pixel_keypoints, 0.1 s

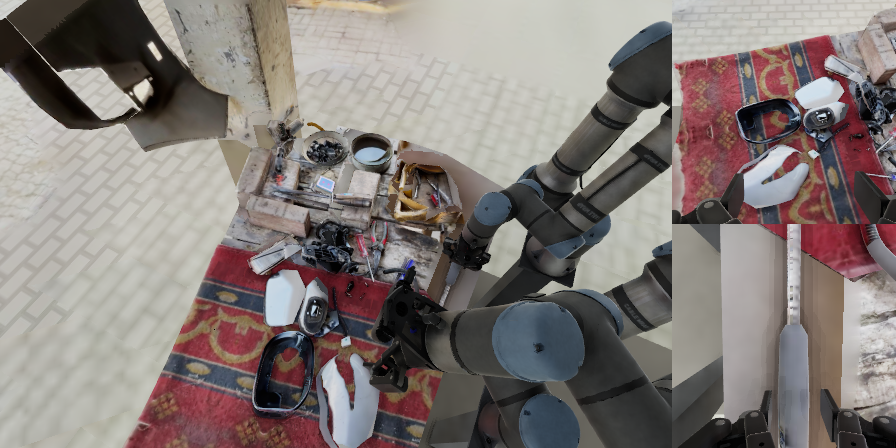R 385 120 1167, 0 53 85, -89 -39 24, 44. L 70 197 627, -44 27 86, 44 -77 47, 88. Camera 1122, 0 -52 -85

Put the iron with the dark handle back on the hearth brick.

R632533510633566508610553510
